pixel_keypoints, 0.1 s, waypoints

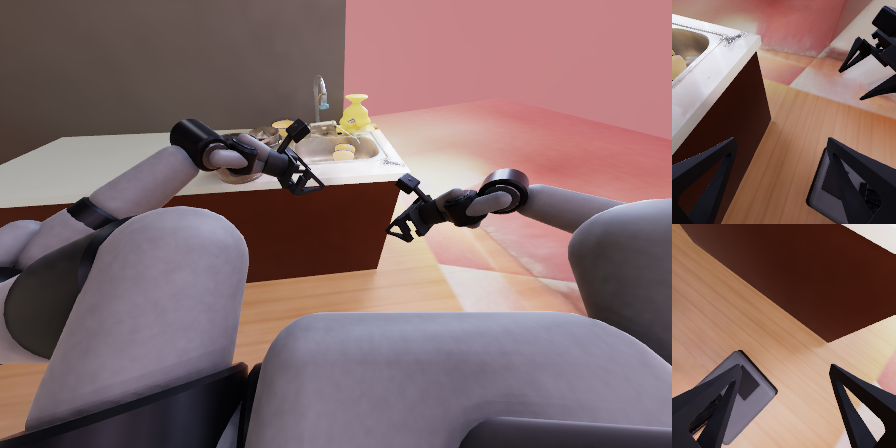R 176 -5 530, -46 21 86, 69 -52 50, 89. L -61 -124 502, 72 12 68, 47 63 -62, 89. Base. Camera 459, 0 -69 -72

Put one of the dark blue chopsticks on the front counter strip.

R601480500 L434409499486447501470417500 B529507503
